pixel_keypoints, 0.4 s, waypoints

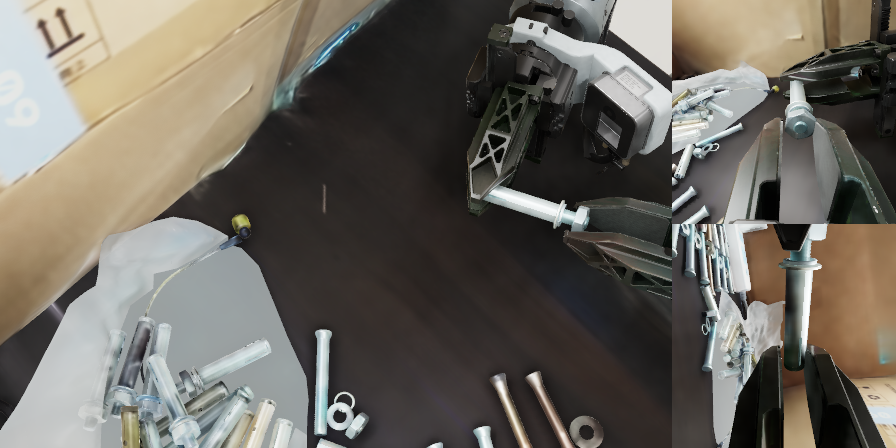R 84 -19 528, -41 82 -41, -14 -50 -86, 10. L 143 1 509, -89 -30 34, 45 -70 56, 16. Camera 562, 0 -46 -89

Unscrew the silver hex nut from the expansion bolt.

R703228499640464491640436508 L911610499760474474748527525
